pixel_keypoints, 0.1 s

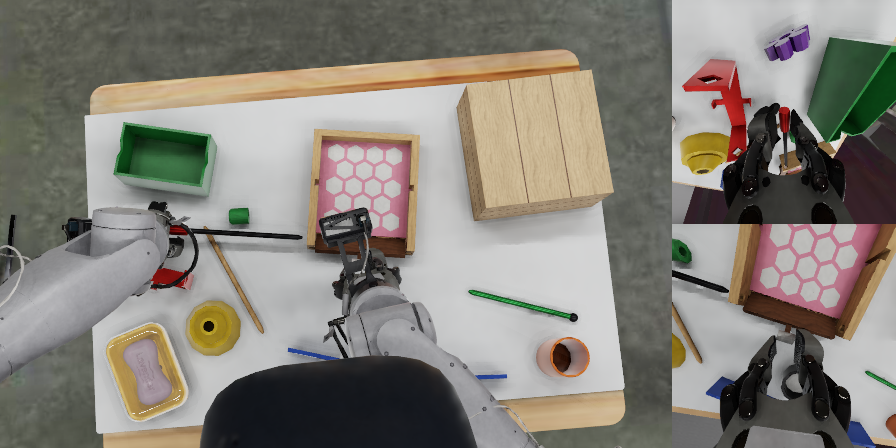R 37 64 1303, -13 -32 94, 97 -25 5, 24. L -255 9 1316, 2 -9 100, 6 -99 -9, 13. Camera 1345, 0 -17 -99

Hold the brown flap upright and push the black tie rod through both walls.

R539594489514550490536541490 L313521500332498500331518499
